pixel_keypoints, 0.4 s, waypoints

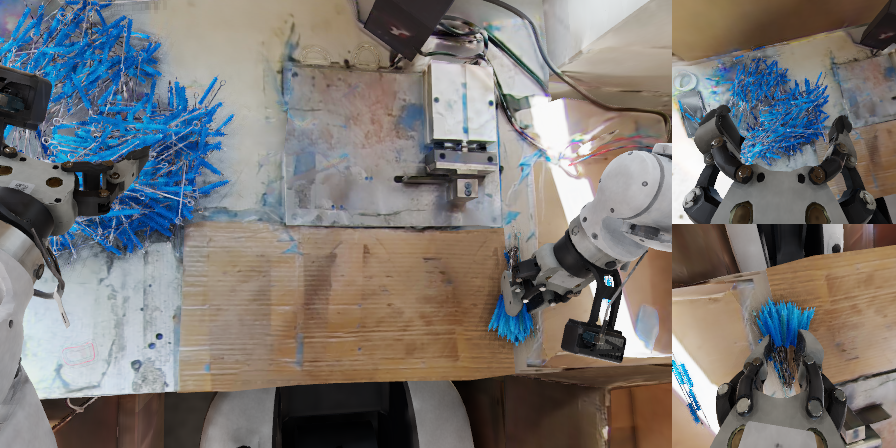R 255 112 744, -36 60 71, -93 -24 -27, 33. L -247 -87 504, 6 -70 71, 96 23 14, 120. Camera 722, 17 -13 -98

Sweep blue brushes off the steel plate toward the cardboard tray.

R768550525715620518704616530
